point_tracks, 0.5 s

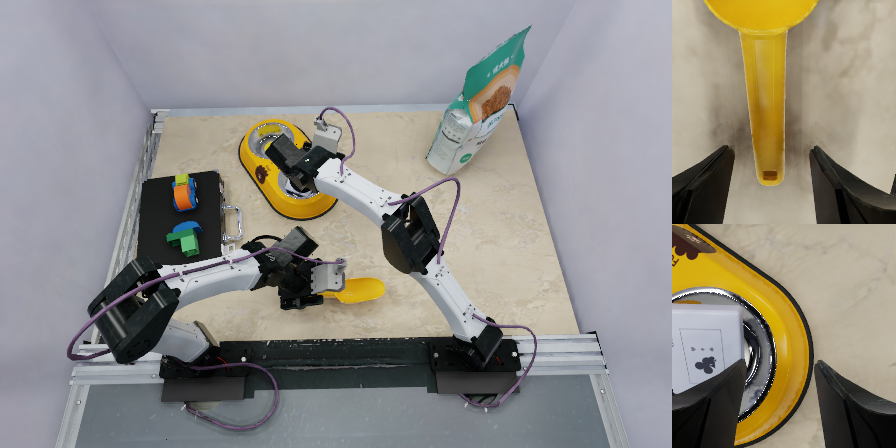R -29 -125 1058, 27 -33 91, 93 31 -17, 52. L -82 171 987, 43 41 81, 2 89 -46, 54. Camera 979, -1 -46 -89
0: (309.6, 187.3, 0.949)
1: (312.1, 172.1, 1.064)
2: (337.6, 180.1, 1.052)
10: (275.2, 279.5, 0.890)
11: (302.1, 309.1, 0.970)
12: (302.5, 279.6, 1.004)

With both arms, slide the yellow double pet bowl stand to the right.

0: (309.6, 187.3, 0.949)
1: (312.0, 172.1, 1.064)
2: (337.6, 180.2, 1.052)
10: (261.4, 267.2, 0.825)
11: (292.4, 299.6, 0.904)
12: (292.3, 268.5, 0.939)
